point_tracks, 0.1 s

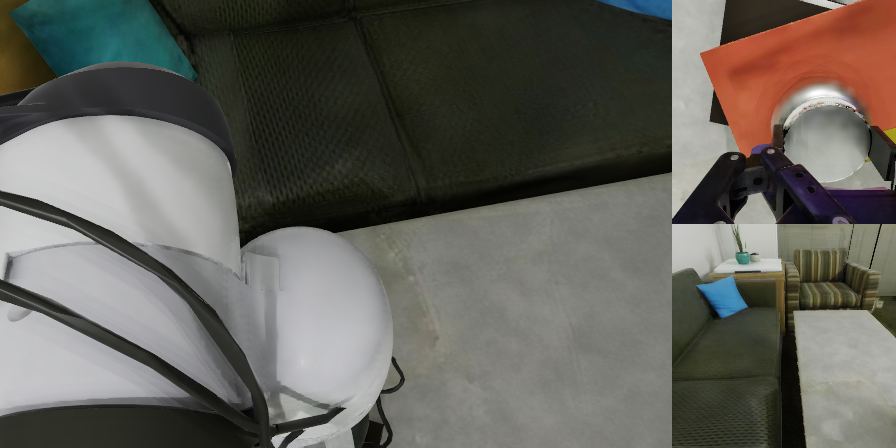R -51 255 970, 2 53 85, -100 -6 6, 63. Camera 1093, 0 -56 -83
0: (290.4, 385.5, 0.869)
1: (328.7, 419.7, 0.967)
2: (265.9, 414.8, 0.973)

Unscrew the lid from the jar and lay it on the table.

0: (288.2, 390.3, 0.869)
1: (319.1, 417.0, 0.973)
2: (269.3, 425.6, 0.968)
